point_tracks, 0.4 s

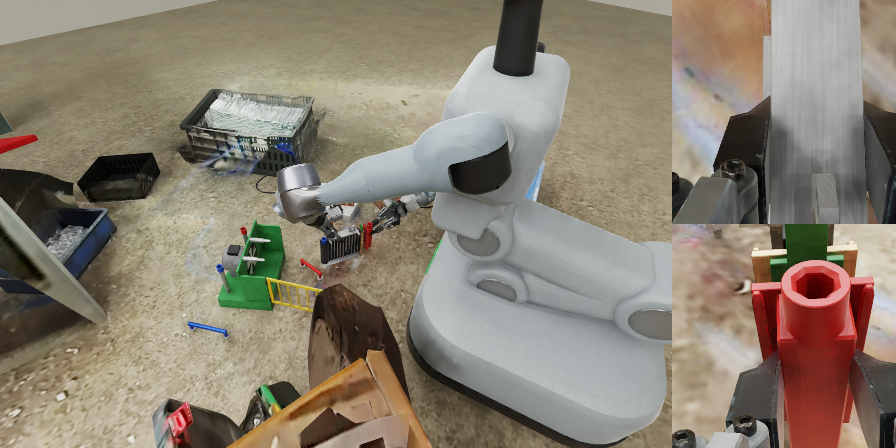R 130 26 1372, -81 58 12, -38 -66 65, 26. L 16 53 1330, 52 43 74, 38 66 -65, 29. Camera 1090, 0 -70 -71
0: (395.8, 212.6, 1.357)
1: (372.6, 234.9, 1.357)
2: (367.4, 226.9, 1.387)
10: (322.6, 224.5, 1.241)
11: (342.9, 242.8, 1.314)
12: (337.7, 233.8, 1.346)

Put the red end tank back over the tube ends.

0: (394.0, 213.5, 1.356)
1: (369.4, 233.7, 1.364)
2: (367.1, 230.1, 1.377)
10: (325.0, 224.1, 1.243)
11: (343.9, 239.7, 1.325)
12: (341.9, 236.0, 1.338)
